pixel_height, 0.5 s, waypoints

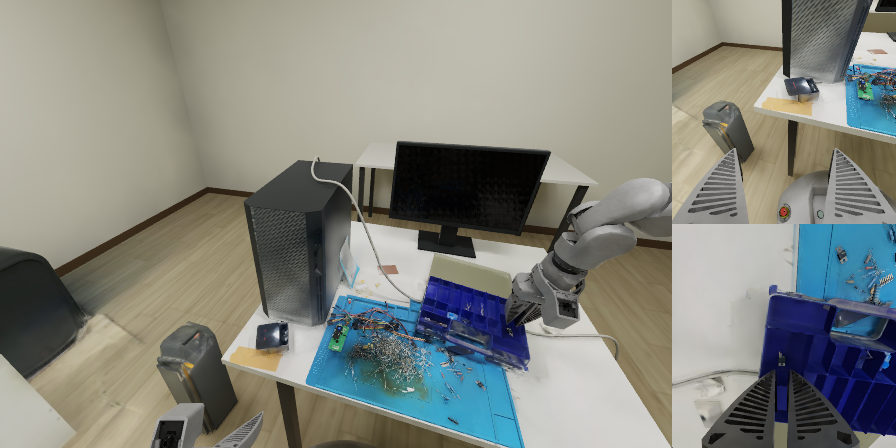R 459 564 488, 2 96 27, -96 -6 26, 15. L -209 574 261, -2 65 76, 100 1 2, 119. Base. Camera 641, 0 50 87, 100 0 0

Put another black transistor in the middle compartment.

R517313102500500500499 L226420067500500500500 B500500500
